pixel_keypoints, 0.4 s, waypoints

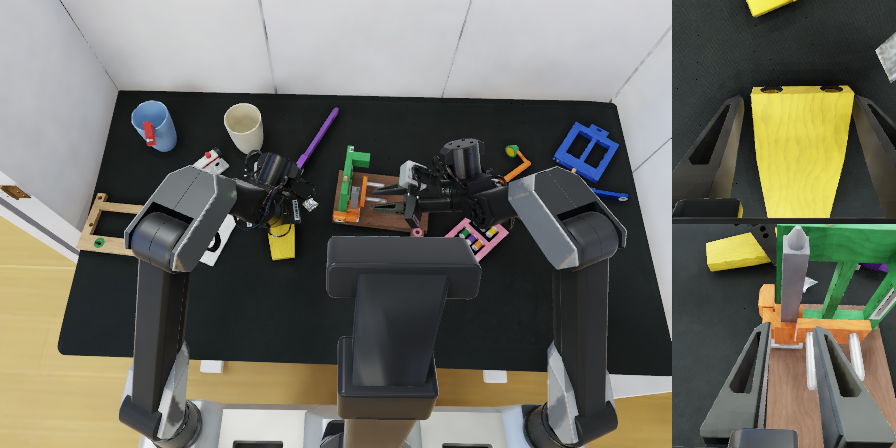R 82 -47 952, -91 3 42, 14 -92 37, 30. L -120 -15 1036, 5 6 100, 99 -13 -4, 70. Camera 968, -1 -39 -92

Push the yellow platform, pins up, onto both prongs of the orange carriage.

R603459500541479501543449499 L433481500452486501436490499
